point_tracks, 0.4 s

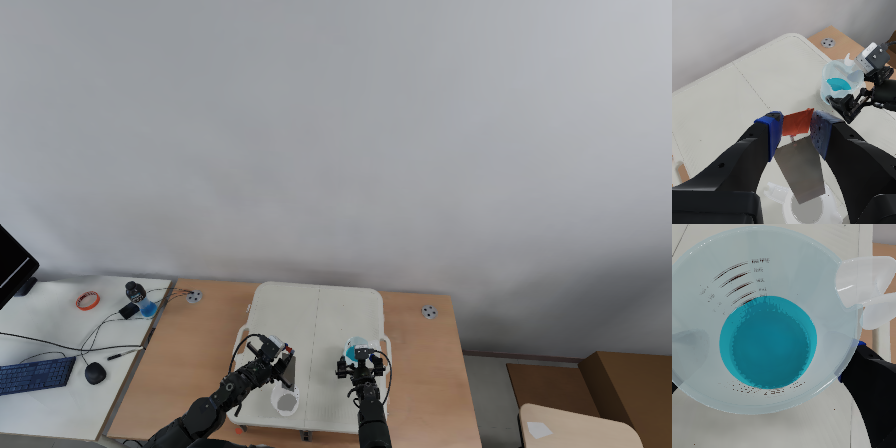R 73 466 1171, -11 -20 97, 99 -5 10, 83. L -133 356 946, 55 -18 82, 76 52 -39, 20. Camera 1233, 4 -69 -72
0: (363.2, 378.4, 1.055)
1: (342.3, 357.5, 1.166)
2: (371.1, 354.9, 1.177)
10: (258.2, 371.9, 0.848)
11: (294.2, 353.8, 0.938)
12: (284.4, 344.4, 0.954)

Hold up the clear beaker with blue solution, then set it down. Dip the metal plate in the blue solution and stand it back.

0: (363.3, 378.5, 1.062)
1: (345.7, 357.5, 1.175)
2: (368.0, 355.5, 1.183)
10: (253.4, 376.1, 0.851)
11: (287.5, 356.4, 0.946)
12: (282.7, 351.6, 0.954)
